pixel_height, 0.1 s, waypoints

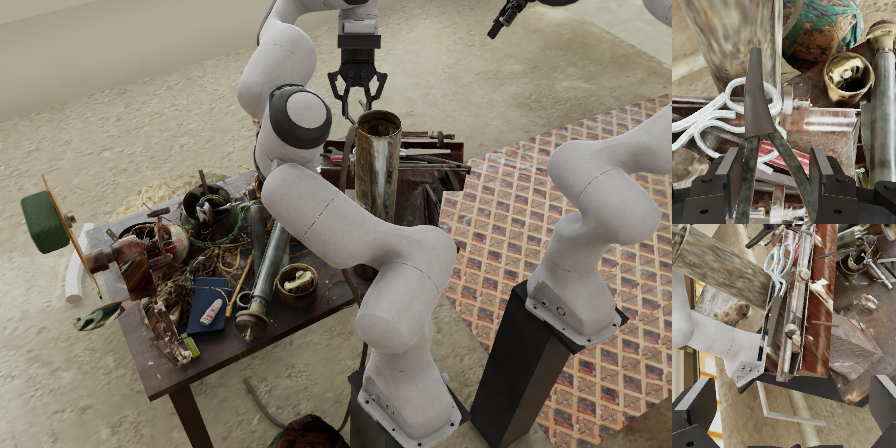R 377 701 1285, -57 52 -64, -11 72 69, 85. L 40 794 1092, -2 80 -59, -100 -2 1, 36. Camera 1150, -1 73 68, 100 1 0

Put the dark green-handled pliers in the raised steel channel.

R499029448500500500499 L355113351498499498464
